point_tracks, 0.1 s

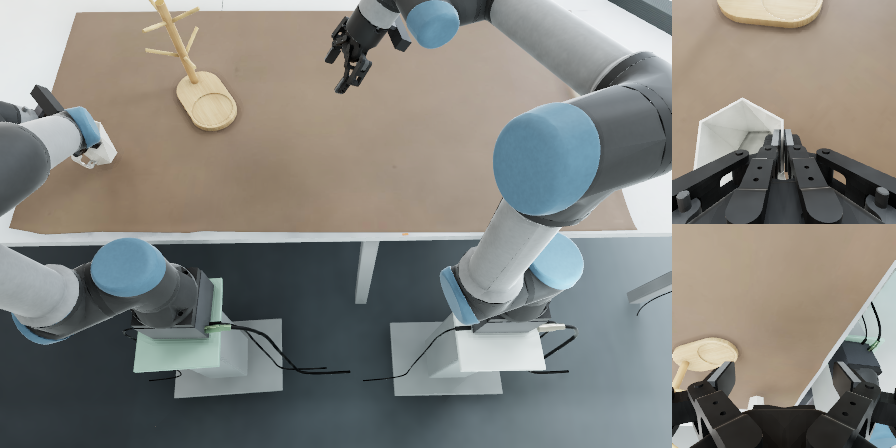R -3 -323 980, -50 50 70, 24 86 -45, 85. L -589 -197 1090, 36 4 93, 67 68 -29, 3. Camera 1035, 0 -42 -91
0: (364.7, 30.2, 0.895)
1: (328.8, 57.8, 1.003)
2: (340.4, 92.5, 0.956)
10: (43.8, 130.5, 0.978)
11: (94.1, 145.2, 1.087)
12: (89.1, 139.1, 1.093)

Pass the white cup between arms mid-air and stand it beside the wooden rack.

0: (364.7, 30.2, 0.895)
1: (328.8, 57.8, 1.003)
2: (340.4, 92.6, 0.956)
10: (33.7, 142.1, 0.975)
11: (85.0, 154.4, 1.084)
12: (80.5, 149.2, 1.090)
